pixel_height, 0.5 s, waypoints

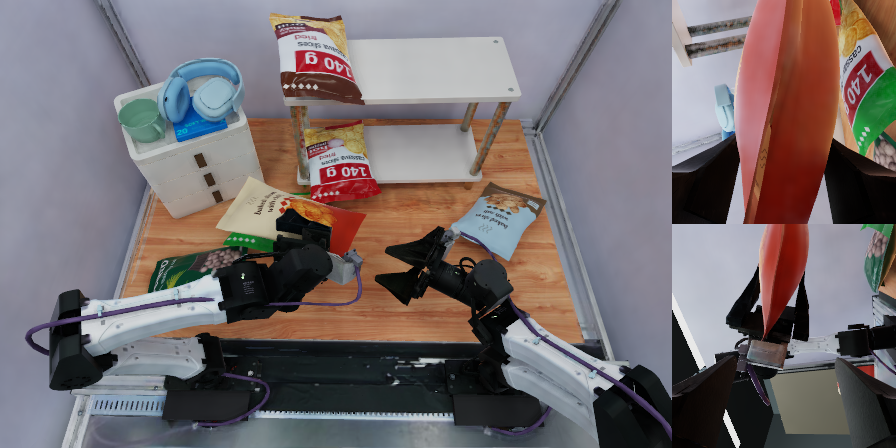R 84 717 332, -87 -5 49, -17 96 -21, 83. L -96 694 403, 18 39 90, -8 92 -39, 65. Camera 953, -2 86 51, 100 2 0

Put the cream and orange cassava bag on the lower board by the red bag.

R389258246503506505500 L306212273510514499494
